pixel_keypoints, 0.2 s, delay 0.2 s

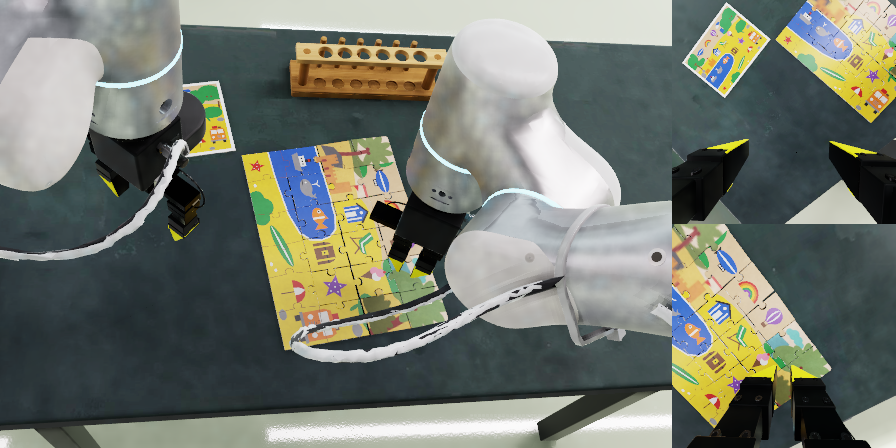R 96 56 897, -12 50 86, 91 41 -11, 13. L -217 -18 782, -14 48 86, 80 57 -19, 83. Camera 850, 15 -48 -86

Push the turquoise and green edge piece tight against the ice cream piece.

R574481401508557400590556426 L303387500350515500281437501
